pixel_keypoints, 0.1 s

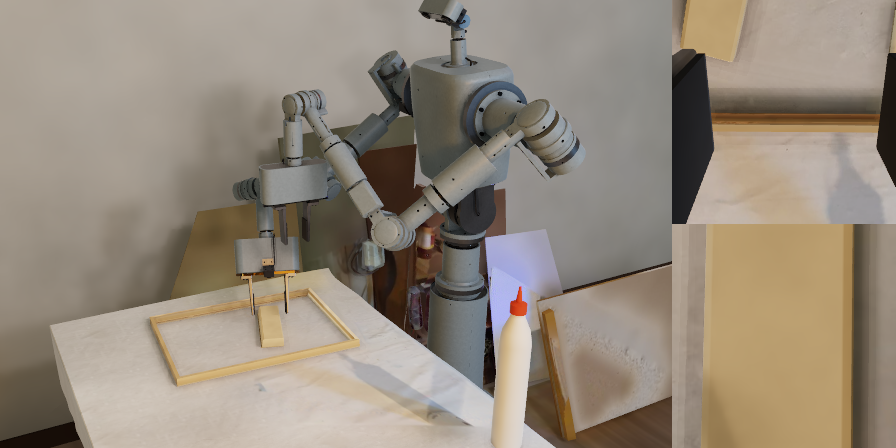R -163 209 1839, 7 99 -12, -99 5 -15, 75. L -95 29 1736, 0 94 34, 91 -14 38, 46. Camera 875, 0 -94 -34

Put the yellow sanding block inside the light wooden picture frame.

R431546501455616501413620501 L458445500471515499447521501
